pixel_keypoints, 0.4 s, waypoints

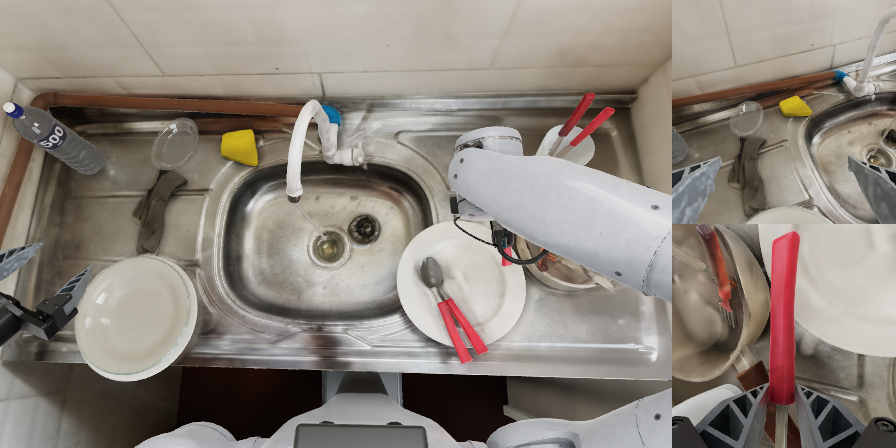R 279 -24 719, 39 12 91, -92 9 38, 14. L -370 52 579, 33 -59 74, 93 35 -13, 83. Camera 837, -6 -26 -97

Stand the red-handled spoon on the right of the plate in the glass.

R745378316734350342720345331
